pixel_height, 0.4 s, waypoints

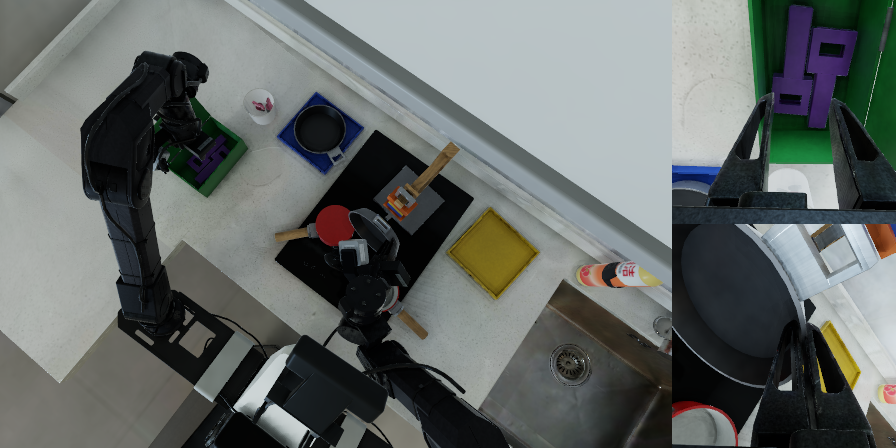R 104 687 77, 40 45 80, 77 -63 -3, 3. L -311 775 293, -12 98 -15, -79 0 61, 31. Camera 900, 0 99 17, 100 0 0

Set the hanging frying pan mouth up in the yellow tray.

R390251213499500503497 L196152122500501500499
